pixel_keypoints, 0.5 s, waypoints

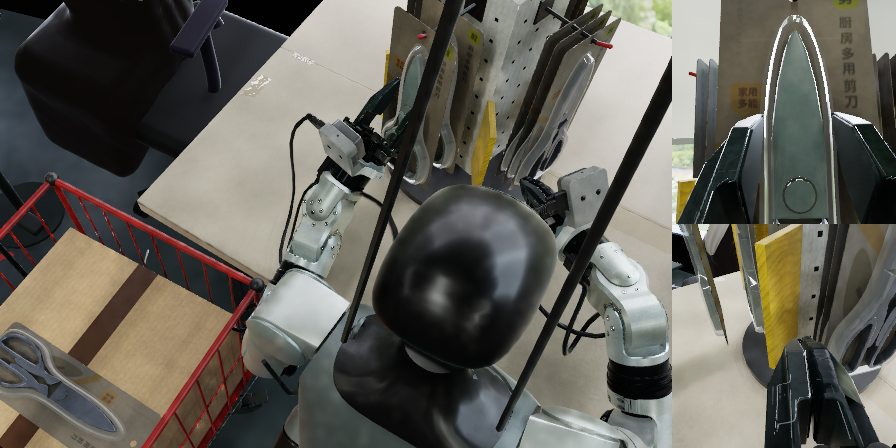R 237 -48 847, -42 -67 61, 91 -35 24, 0. L 85 -154 823, 56 -78 -29, 67 63 -39, 37. Camera 870, 0 -52 -86

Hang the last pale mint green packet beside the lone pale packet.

R752543500 L521421510584311520572297502
